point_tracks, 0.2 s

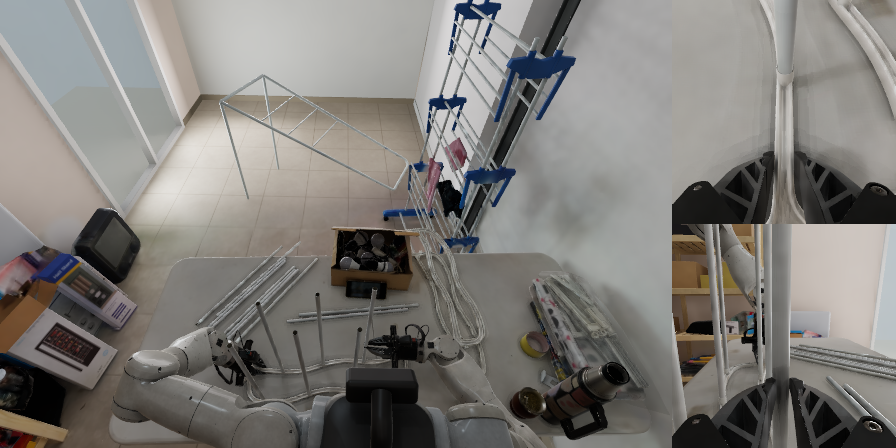R 105 408 1048, -100 -5 4, 7 -73 68, 12. L -264 520 1126, 53 60 61, -6 74 -67, 14. Camera 1196, 1 -68 -74
0: (403.9, 349.4, 1.043)
1: (367.5, 351.7, 1.037)
2: (367.5, 342.2, 1.059)
10: (237.9, 358.3, 1.054)
11: (260.9, 374.8, 1.115)
12: (263.0, 364.7, 1.138)

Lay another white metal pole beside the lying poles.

0: (404.9, 347.9, 1.033)
1: (368.1, 348.3, 1.031)
2: (368.1, 342.3, 1.045)
10: (237.8, 358.3, 1.054)
11: (261.3, 372.7, 1.120)
12: (262.5, 366.8, 1.133)
